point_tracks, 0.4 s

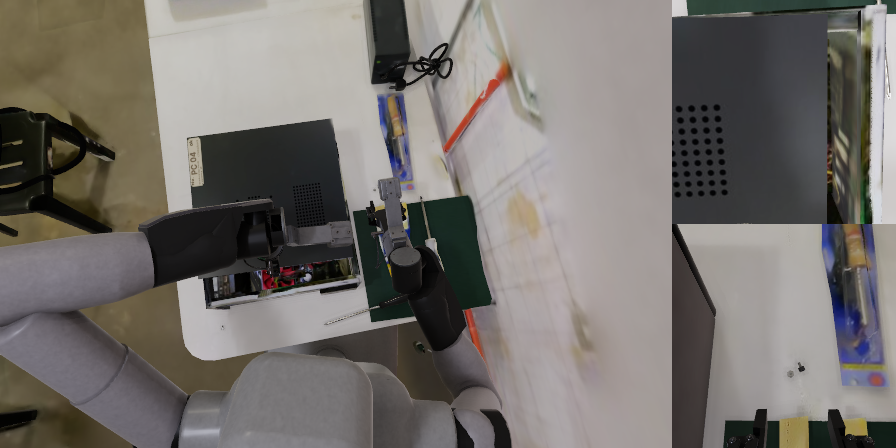R 114 -47 1089, -9 -52 85, 99 -13 3, 42. L -131 67 934, -7 21 98, 14 97 -20, 50. Camera 1154, 0 -20 -98
0: (392.5, 231.0, 0.987)
1: (370.1, 206.5, 1.088)
2: (395.2, 203.1, 1.090)
10: (269.1, 246.7, 0.816)
11: (275.5, 272.3, 0.927)
12: (271.7, 239.4, 0.940)

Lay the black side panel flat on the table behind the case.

0: (392.6, 231.1, 0.988)
1: (370.0, 206.5, 1.088)
2: (395.4, 203.1, 1.090)
10: (253.0, 200.4, 0.836)
11: (260.3, 221.4, 0.950)
12: (258.6, 208.7, 0.956)
